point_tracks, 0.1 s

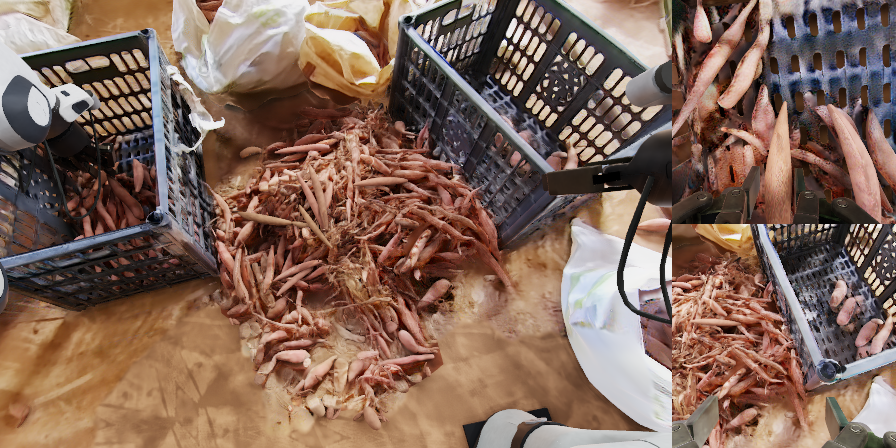R 314 -61 472, -8 -6 99, 98 -16 7, 88. L -556 -122 870, 3 43 90, 99 -13 3, 32. Camera 801, -3 -42 -91
0: (670.0, 168.5, 0.353)
1: (538.7, 183.7, 0.468)
2: (616.4, 170.7, 0.476)
10: (68.9, 141.4, 0.762)
11: (114.6, 171.8, 0.871)
12: (92.7, 174.6, 0.870)

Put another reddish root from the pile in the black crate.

10: (67.4, 140.5, 0.758)
11: (113.5, 170.9, 0.867)
12: (91.7, 173.7, 0.866)
